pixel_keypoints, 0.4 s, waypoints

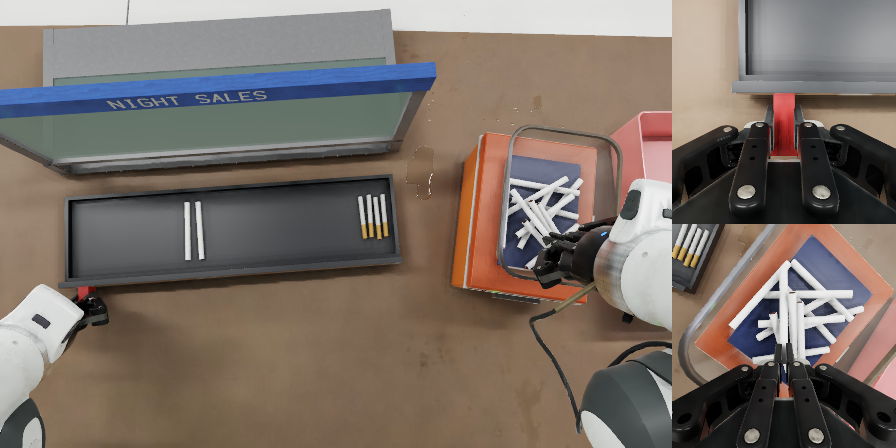R 291 25 683, -6 -12 99, 85 -52 -1, 7. L -400 122 816, -5 -19 98, 100 -8 3, 18. Camera 877, 2 -15 -99

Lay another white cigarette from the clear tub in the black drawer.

R816561358741536384756522384 L213659500257614500245615501
